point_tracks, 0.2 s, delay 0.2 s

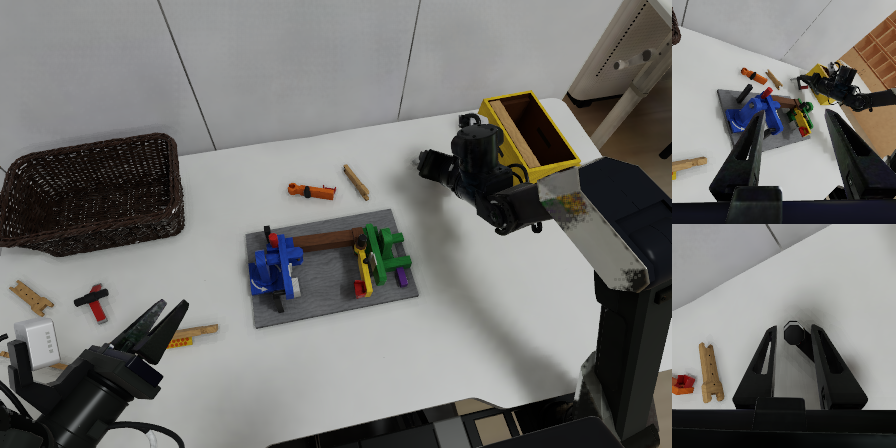R 184 -130 797, -27 -44 86, 91 18 38, 28. L -188 96 460, 43 -69 58, 73 -11 -67, 50. Camera 671, 0 -51 -86
0: (463.8, 178.3, 0.694)
1: (420.3, 154.1, 0.787)
2: (440.7, 160.1, 0.806)
10: (83.8, 412.2, 0.390)
11: (183.1, 310.8, 0.436)
12: (154.4, 308.8, 0.483)

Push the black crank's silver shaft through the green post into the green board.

0: (463.2, 177.6, 0.696)
1: (425.2, 155.0, 0.794)
2: (435.1, 157.9, 0.803)
10: (84.0, 412.1, 0.390)
11: (183.3, 310.8, 0.436)
12: (154.4, 308.7, 0.483)
